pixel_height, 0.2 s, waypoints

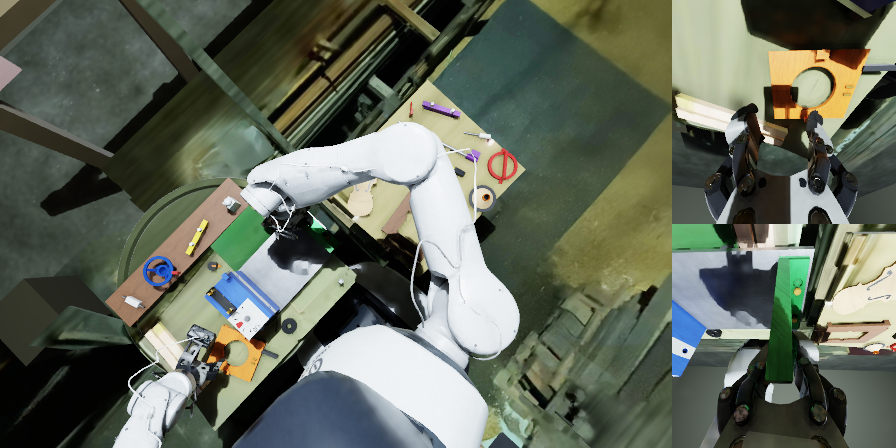R -93 952 101, 19 96 -19, 68 1 73, 17. L -362 1016 -284, 10 98 15, 93 -4 -37, 63. Camera 1132, 0 99 10, 100 0 0

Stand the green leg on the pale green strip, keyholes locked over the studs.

R302223181500500500515 L210357116500500500500
